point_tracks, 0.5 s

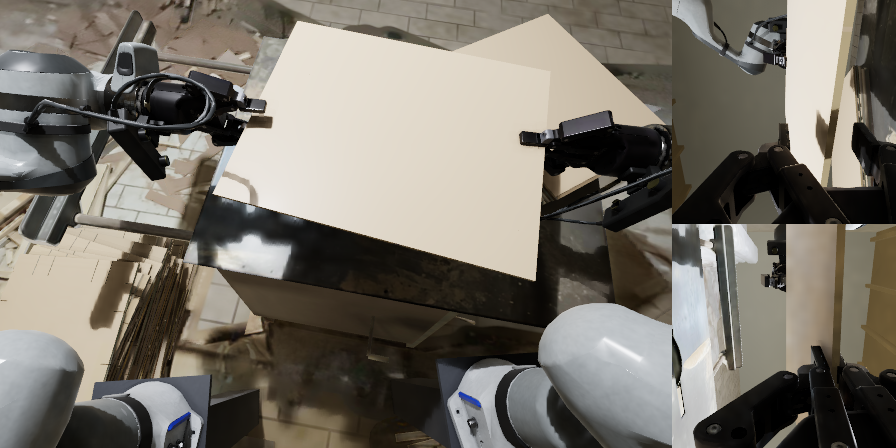R 282 -123 510, -99 -12 1, 3 -38 -92, 6. L -113 -161 529, 99 11 -2, -3 39 92, 49. Camera 676, 3 -38 -92
0: (608.5, 150.1, 0.509)
1: (522.3, 146.0, 0.522)
2: (532.0, 135.2, 0.498)
10: (184.8, 110.1, 0.531)
11: (265.7, 132.9, 0.560)
12: (258.1, 102.6, 0.497)

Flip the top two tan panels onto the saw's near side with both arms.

0: (609.0, 150.1, 0.507)
1: (523.8, 144.4, 0.517)
2: (531.3, 136.2, 0.499)
10: (188.5, 104.9, 0.520)
11: (268.5, 118.1, 0.527)
12: (266.4, 109.0, 0.509)
